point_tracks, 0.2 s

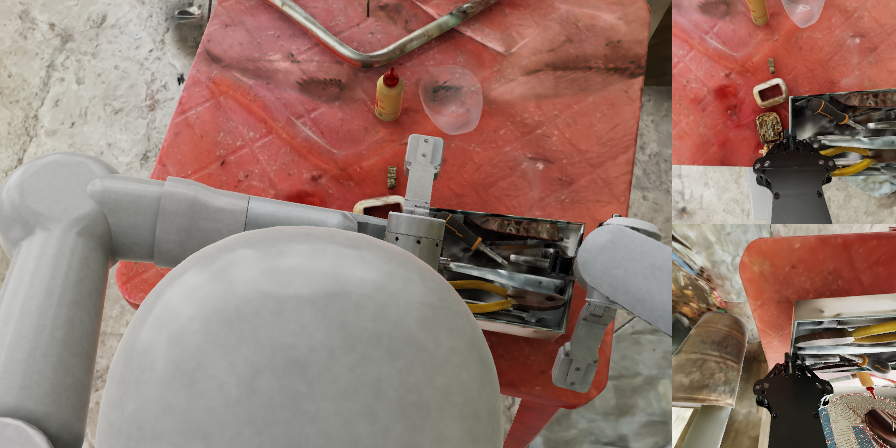R 310 64 1081, 9 9 99, -97 -23 11, 3. L 93 35 1097, 7 0 100, 99 15 -7, 3. Camera 1108, 0 -41 -91
0: (595.8, 269.8, 0.962)
1: (584.7, 275.3, 1.080)
2: (567.0, 271.0, 1.082)
10: (408.7, 253.2, 0.977)
11: (415.8, 251.7, 1.096)
12: (398.5, 249.0, 1.097)

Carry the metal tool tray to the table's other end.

0: (607.2, 273.7, 0.963)
1: (594.2, 277.7, 1.081)
2: (578.8, 273.8, 1.084)
10: (419.1, 255.6, 0.980)
11: (424.3, 252.8, 1.099)
12: (409.2, 250.4, 1.100)
